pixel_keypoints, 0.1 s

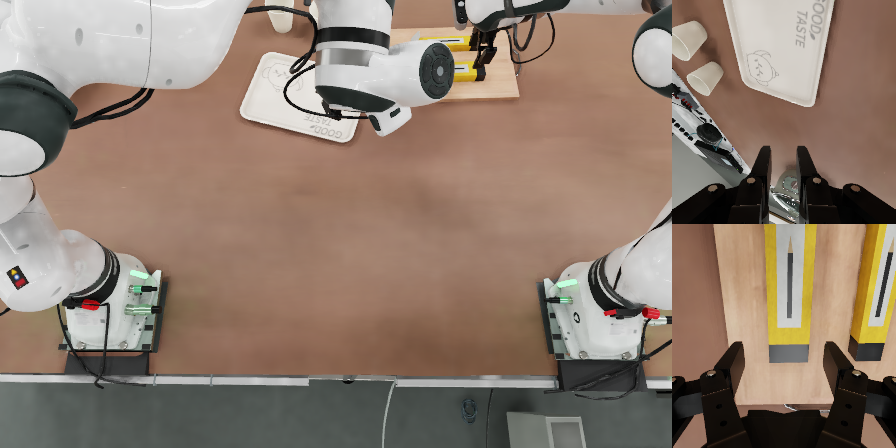R 348 -423 1143, 0 33 95, -3 -94 33, 65. L -22 -269 892, -44 -21 87, -25 96 10, 22. Camera 1028, -1 -35 -94

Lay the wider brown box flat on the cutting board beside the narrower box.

R680195438664277440658230446 L518289500486312500491277500
